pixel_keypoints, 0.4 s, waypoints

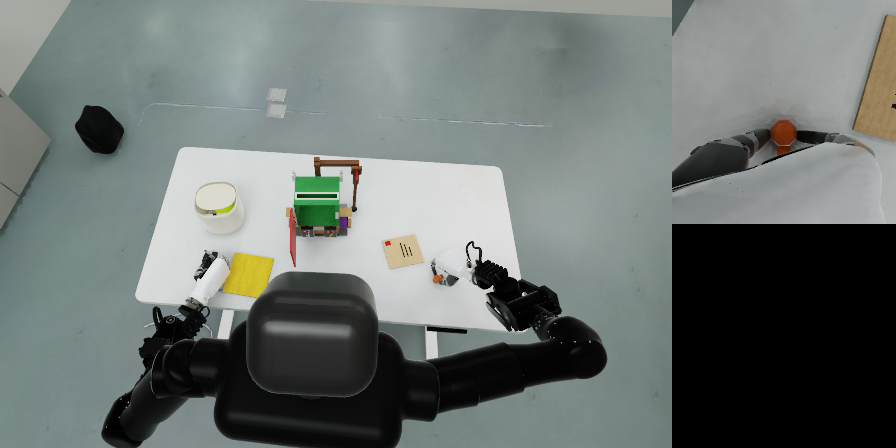R 310 165 1181, -30 58 76, -46 -78 42, 21, tips -25 136 200, -32 175 214, -39 127 163, -60 130 156, -82 134 150. L -387 114 1191, -43 -36 83, 85 -47 24, 33, tips 28 112 189, 30 181 200, 37 127 148, 58 132 141, 79 136 135. Camera 1099, -1 -47 -88

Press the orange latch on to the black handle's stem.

R622550500604586503598575498r500500500 L382583501381551499369559502t500500500i500500500
